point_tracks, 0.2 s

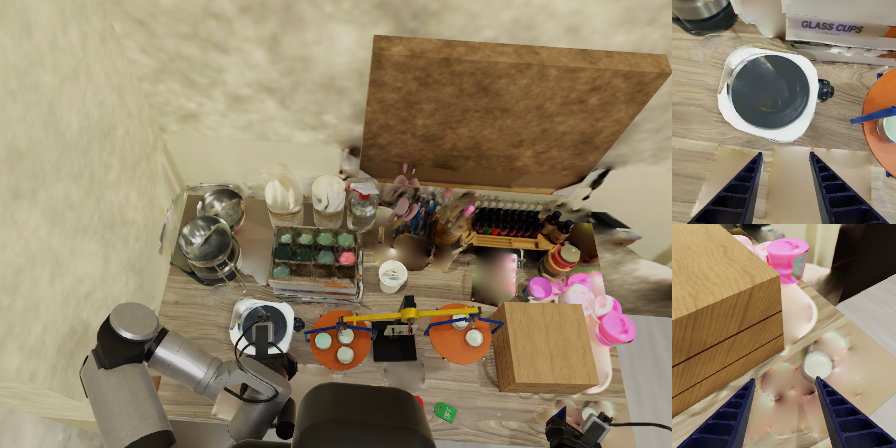R 562 451 1176, 46 -36 81, 82 51 -24, 58. L -150 302 1163, -6 -12 99, 100 -5 6, 46. Camera 1301, 2 -48 -88
0: (572.3, 454.7, 1.079)
1: (561.2, 407.0, 1.185)
2: (592.4, 427.2, 1.166)
10: (267.4, 376.3, 1.044)
11: (285.4, 353.7, 1.165)
12: (256.9, 355.6, 1.161)

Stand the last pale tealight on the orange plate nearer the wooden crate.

0: (575.5, 453.8, 1.090)
1: (567.7, 407.2, 1.195)
2: (598.3, 429.5, 1.174)
10: (267.4, 376.4, 1.044)
11: (285.5, 353.8, 1.165)
12: (256.8, 355.7, 1.161)
